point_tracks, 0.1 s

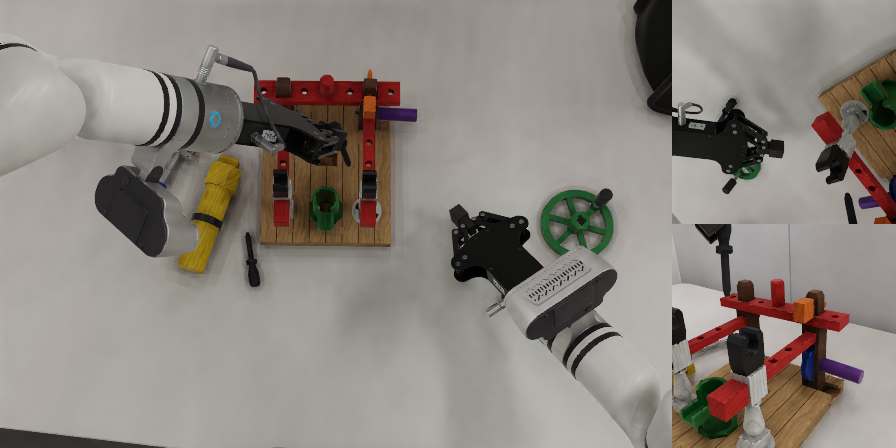R 132 -8 1007, -50 -60 63, 83 -53 15, 0. L -7 -83 881, 64 2 77, -66 -50 56, 11. Camera 1018, 0 -28 -96
0: (530.5, 288.7, 0.932)
1: (452.2, 221.7, 1.005)
2: (467.4, 211.8, 1.008)
10: (235.3, 121.9, 0.789)
11: (317.5, 128.2, 0.890)
12: (339.0, 143.0, 0.873)

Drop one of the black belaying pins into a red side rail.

0: (530.4, 288.9, 0.932)
1: (452.1, 221.9, 1.005)
2: (467.3, 211.9, 1.009)
10: (257.4, 106.2, 0.800)
11: (340.9, 116.9, 0.897)
12: (352.1, 130.9, 0.887)
